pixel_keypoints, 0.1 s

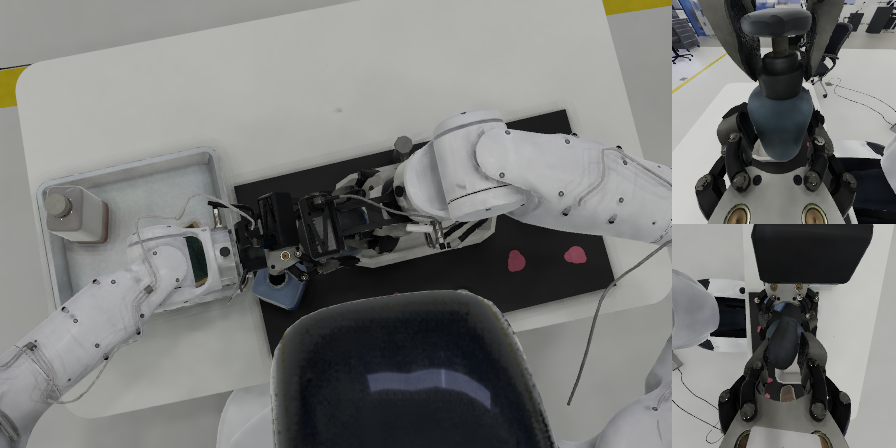R 14 -1 1040, -54 24 81, -24 -96 13, 38. L 14 7 1106, 97 -21 13, 23 96 -13, 73. Camera 1348, 0 -15 -99

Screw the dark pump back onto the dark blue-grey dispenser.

R570473499512513502509490498 L425555497517539501504483497
